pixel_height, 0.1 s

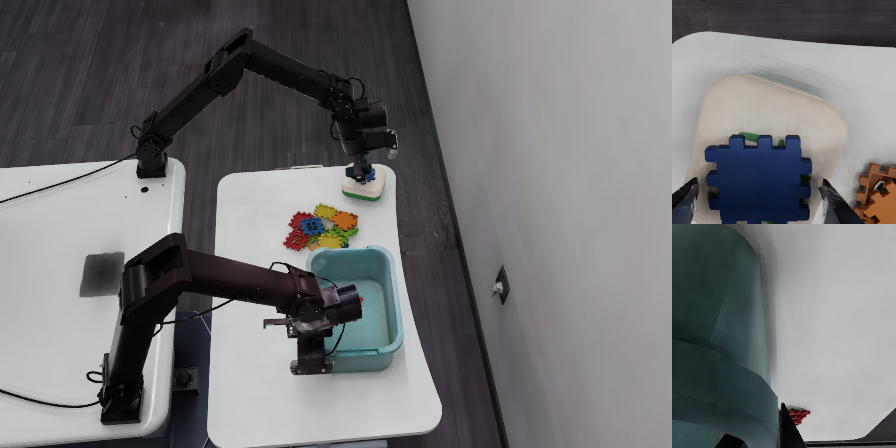R -50 1074 593, -3 92 39, -100 -1 -5, 14. L 67 1110 1043, 24 97 1, 2 0 -100, 67. Camera 1184, 0 79 62, 100 0 0

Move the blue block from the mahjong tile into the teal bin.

R310325108499500500496 L362171073500500500496
